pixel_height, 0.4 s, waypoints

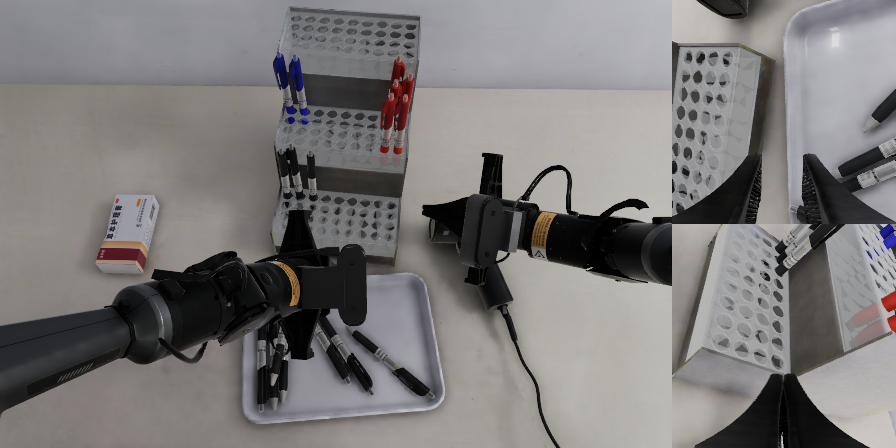R 120 605 391, -76 44 47, 12 -62 78, 0. L -21 602 291, 38 80 46, 1 49 -87, 22. Camera 718, -1 85 52, 100 2 0

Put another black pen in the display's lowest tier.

R434206122503499501500 L349311127495527535501
